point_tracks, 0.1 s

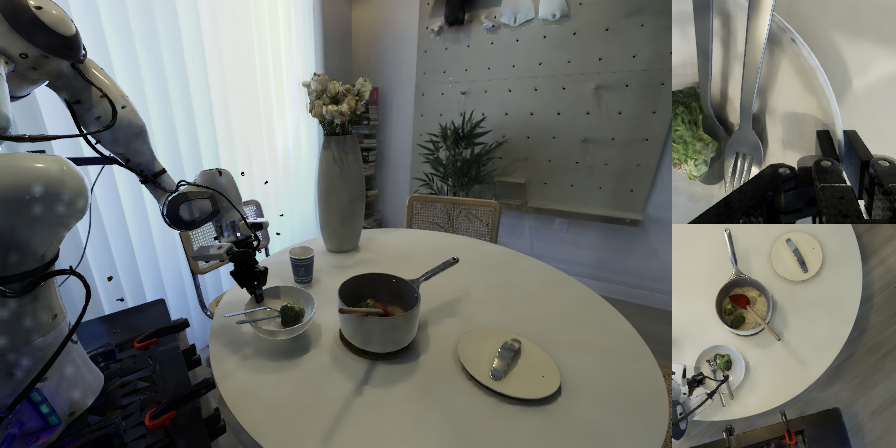R -207 194 857, 27 95 18, -79 11 61, 7. Camera 559, -2 -94 -35
0: (242.9, 255.5, 0.835)
1: (260.8, 297.7, 0.849)
2: (254.3, 297.4, 0.866)

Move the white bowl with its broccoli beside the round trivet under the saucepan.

0: (249.3, 249.2, 0.865)
1: (266.1, 290.1, 0.879)
2: (261.3, 290.1, 0.892)
